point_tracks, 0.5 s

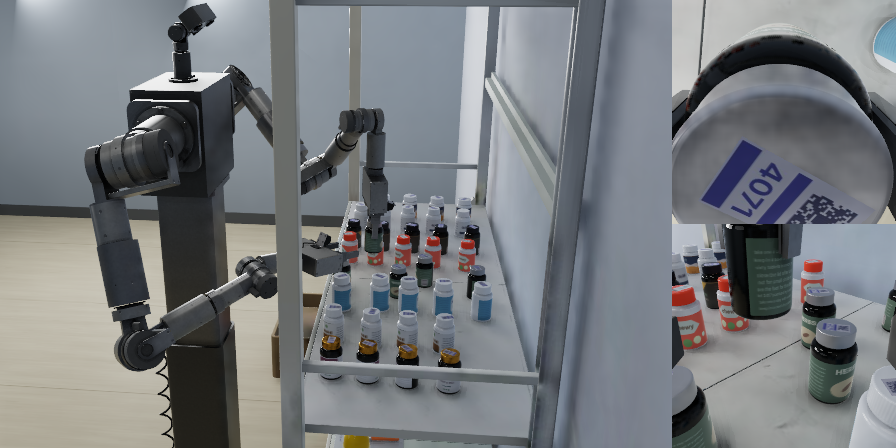R 21 66 1890, 75 -12 65, 66 26 -71, 69. L 99 17 1971, -1 94 35, 10 34 -93, 48. Camera 867, 0 -94 -34
0: (308.0, 257.0, 1.812)
1: (332.9, 245.0, 1.921)
2: (356.0, 255.0, 1.859)
10: (374.7, 187.2, 1.930)
11: (375.2, 234.8, 1.939)
12: (371.4, 225.8, 2.003)

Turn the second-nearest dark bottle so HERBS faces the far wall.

0: (307.8, 257.0, 1.811)
1: (333.0, 245.3, 1.921)
2: (355.7, 255.1, 1.859)
10: (372.3, 222.5, 1.970)
11: (372.3, 268.0, 1.985)
12: (369.4, 260.0, 2.037)
